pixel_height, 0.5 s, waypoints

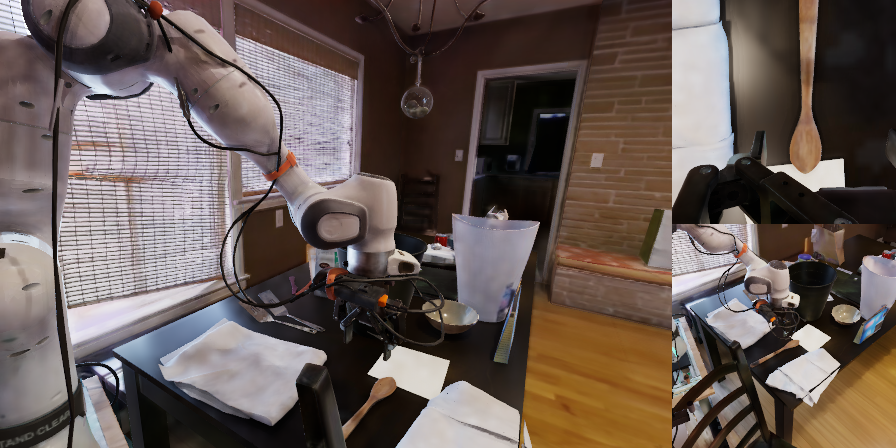R 68 388 582, 0 100 0, -79 0 61, 88. Camera 538, 0 22 98, 100 -2 0

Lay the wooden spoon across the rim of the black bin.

R357413019500500500501
